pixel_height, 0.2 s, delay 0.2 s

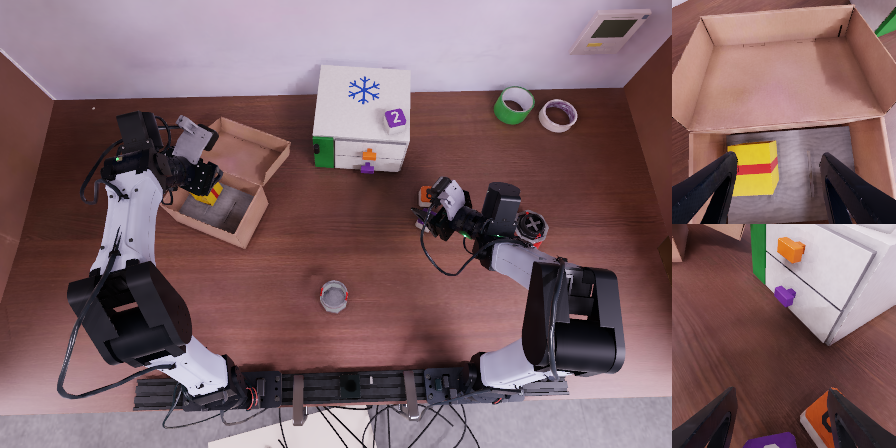R 201 806 365, -65 45 61, 64 -10 76, 59. L -277 736 409, 25 83 50, 89 0 -45, 53. Camera 894, 0 93 36, 100 0 0

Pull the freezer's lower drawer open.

R415198084492528502501 L234176162509519494499
